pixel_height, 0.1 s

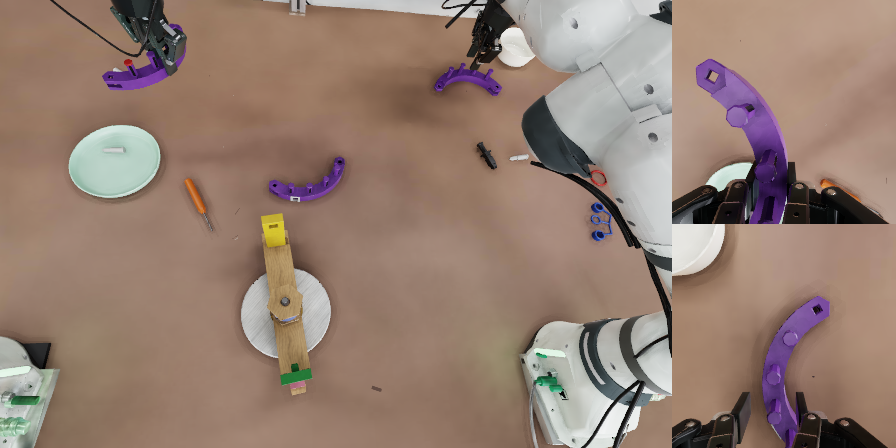R 435 640 762, 0 100 -1, 4 -1 -100, 43. L -267 508 524, -1 100 -1, 87 0 -49, 25. Camera 706, 10 92 39, 99 -10 0

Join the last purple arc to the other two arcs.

R473060066500500500499 L167068195500540499475
